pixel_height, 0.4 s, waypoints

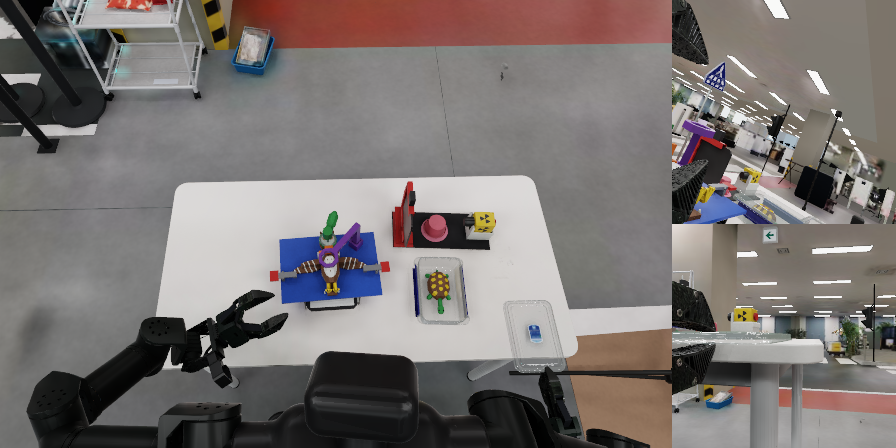R 579 1274 201, -10 0 100, 1 100 0, 11. L -117 1051 327, 89 -17 42, 31 91 -27, 85. Camera 1280, 0 89 45, 100 -1 0

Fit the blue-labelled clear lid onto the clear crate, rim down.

R550366061500499501489 L285302230500500500499
